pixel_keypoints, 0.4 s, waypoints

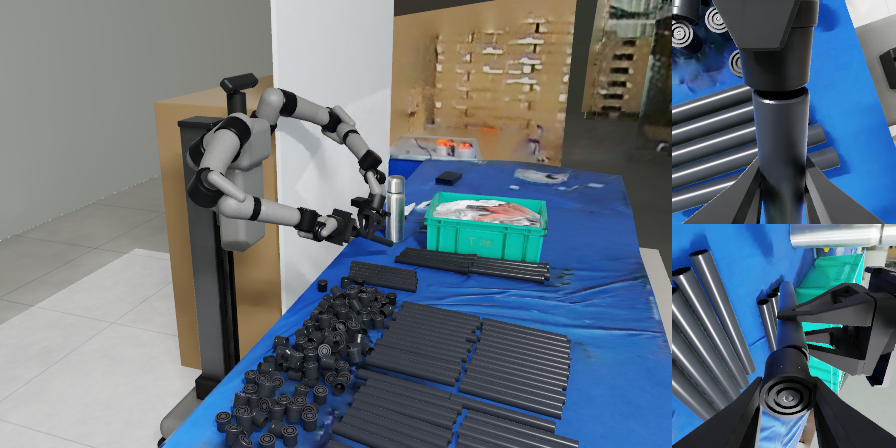R 54 24 1840, 55 18 81, 29 -96 2, 31. L 96 36 1912, -28 96 -3, -79 -21 58, 24. Camera 826, 0 -94 -34

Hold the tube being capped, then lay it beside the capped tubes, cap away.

R498501505517520505521503505 L540463499525515497533518501
